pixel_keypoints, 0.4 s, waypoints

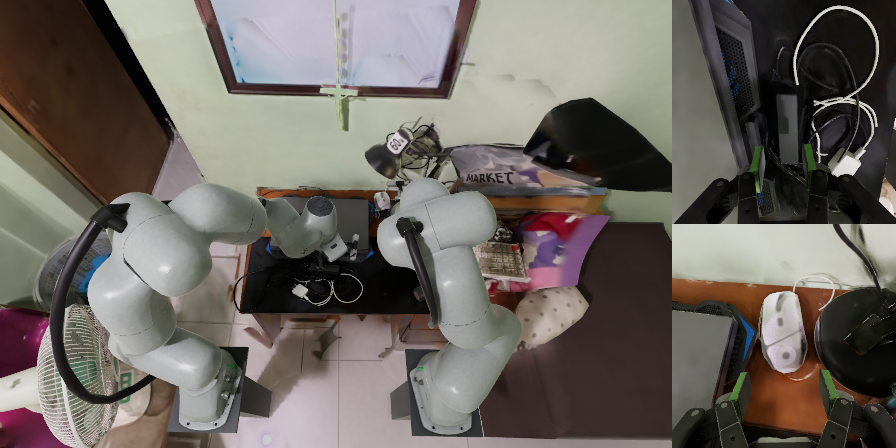R 203 -45 1305, -10 -8 99, 99 -9 10, 73. L -43 126 1200, 0 50 86, -10 86 -50, 43. Camera 1170, -1 -51 -86

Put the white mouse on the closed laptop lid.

R561469517541468515562464515 L488530504488564505490544501
